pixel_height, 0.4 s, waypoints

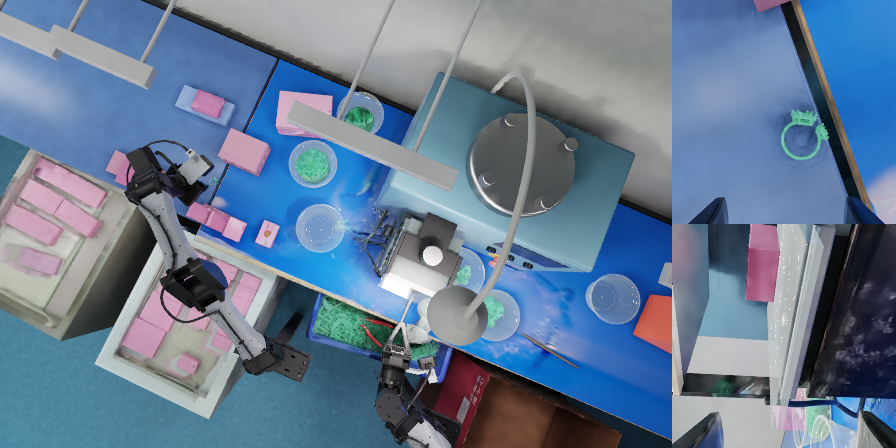R 164 1013 -160, 22 9 97, 12 99 -12, 49. L -384 1111 228, 23 93 29, 73 3 -68, 43. Camera 1174, 0 100 10, 100 0 0

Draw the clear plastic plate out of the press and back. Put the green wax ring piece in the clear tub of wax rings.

R393324143512509510499 L201184062498502495499
